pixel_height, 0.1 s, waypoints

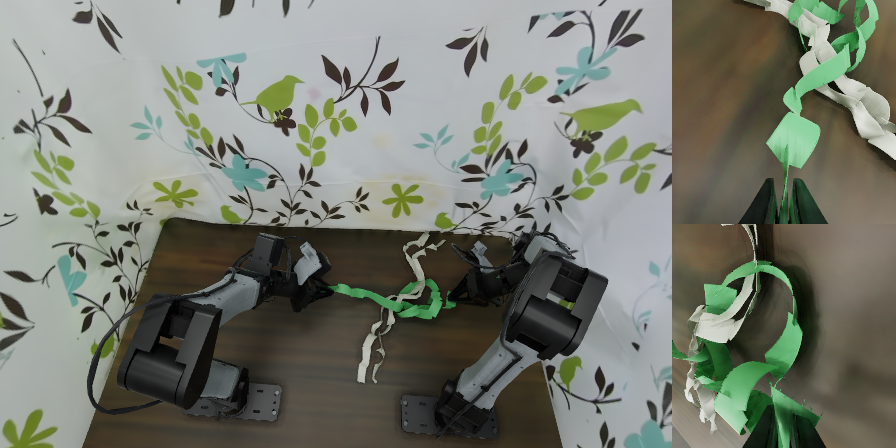R 298 843 344, -65 76 1, 76 65 -4, 9. L -6 825 353, 83 55 12, 32 -29 -90, 10. Camera 898, 1 84 55, 100 -2 0

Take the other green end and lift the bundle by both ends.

R454298067521496509491 L311295069492494498490
